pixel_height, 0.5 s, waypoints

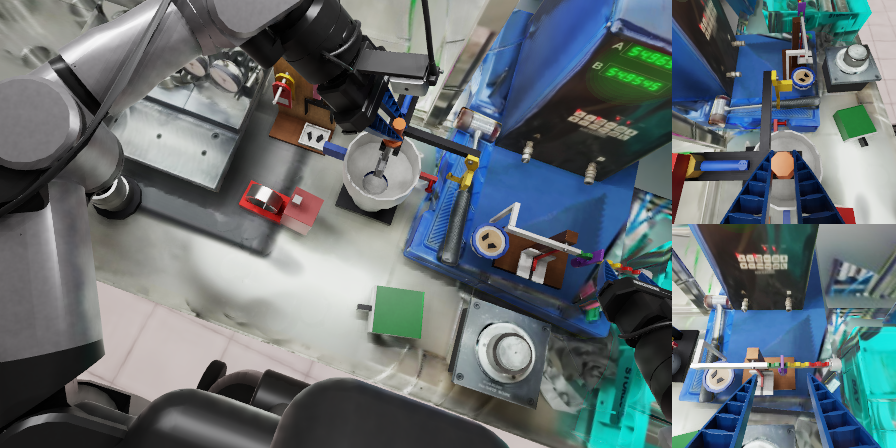R 430 586 91, 23 71 67, 95 0 -32, 49. L 122 584 298, 67 70 -24, -34 0 -94, 18. Camera 882, 6 96 26, 100 -6 0

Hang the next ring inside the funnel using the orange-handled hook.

R625275296500500500501 L394136306500500499482
